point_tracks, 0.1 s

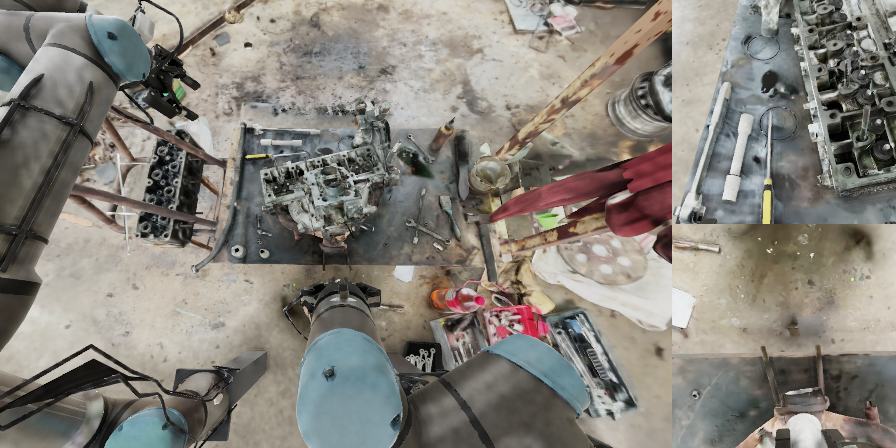R 7 118 486, -1 -3 100, -100 -2 -1, 19. L -333 -290 599, 46 22 86, 12 95 -30, 87. Camera 792, 2 -31 -95
0: (341.4, 306.9, 0.366)
1: (349.6, 284.6, 0.486)
2: (329.4, 284.3, 0.485)
10: (140.5, 65.1, 0.495)
11: (196.2, 121.7, 0.582)
12: (198.5, 85.8, 0.615)

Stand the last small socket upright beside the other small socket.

0: (333.4, 297.2, 0.378)
1: (338.6, 277.6, 0.498)
2: (328.5, 277.4, 0.498)
10: (140.5, 65.2, 0.496)
11: (196.3, 121.7, 0.583)
12: (198.5, 85.7, 0.615)
